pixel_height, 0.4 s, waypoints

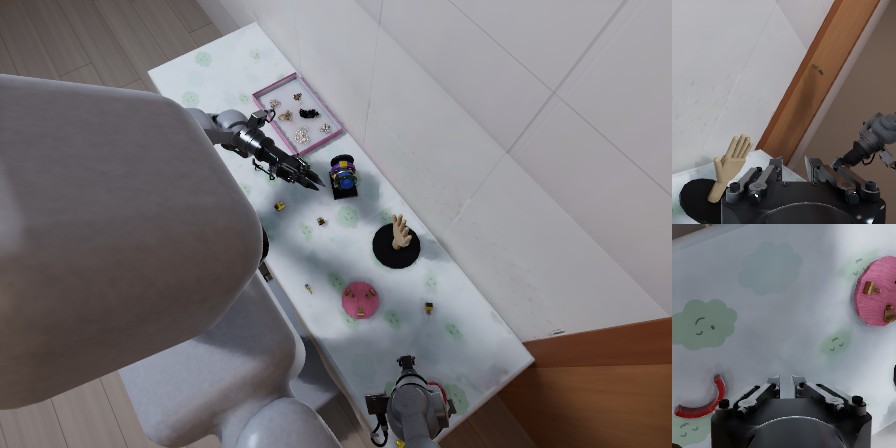R 190 1018 30, 18 93 33, -23 -29 93, 12. L -44 850 452, 81 4 -59, -50 -48 -72, 25. Camera 1105, 0 93 38, 100 0 0

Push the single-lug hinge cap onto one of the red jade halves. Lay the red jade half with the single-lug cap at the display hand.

R423416069479544510499 L319186256500500500501
